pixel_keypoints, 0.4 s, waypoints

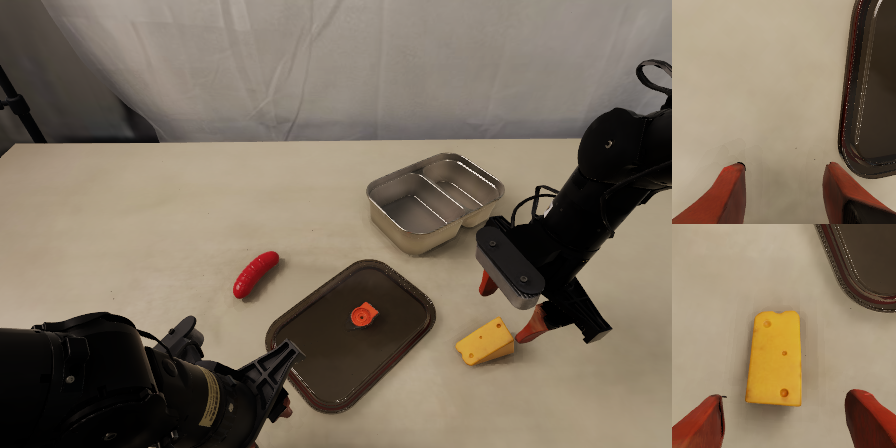R 207 102 453, -18 74 64, -34 -66 67, 63. L -76 209 396, 27 53 80, 69 -69 22, 39. Camera 476, -1 -71 -71

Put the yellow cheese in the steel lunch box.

R710576585679708579643629567 L364773500447766499409828501
